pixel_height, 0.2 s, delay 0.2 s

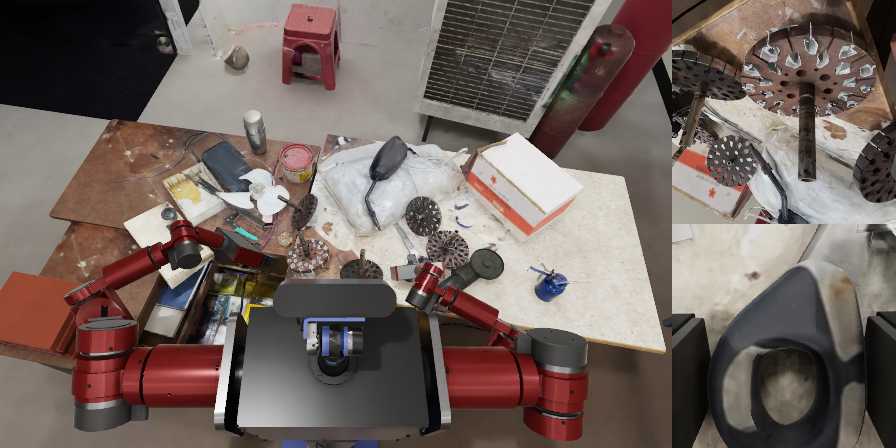R 263 1232 563, -4 91 40, 99 -1 12, 48. L -198 1083 545, 64 75 13, -62 42 67, 77. Camera 1255, 1 85 52, 100 -1 0

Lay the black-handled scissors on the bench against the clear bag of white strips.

R407272023500504500455 L265256173500500500501
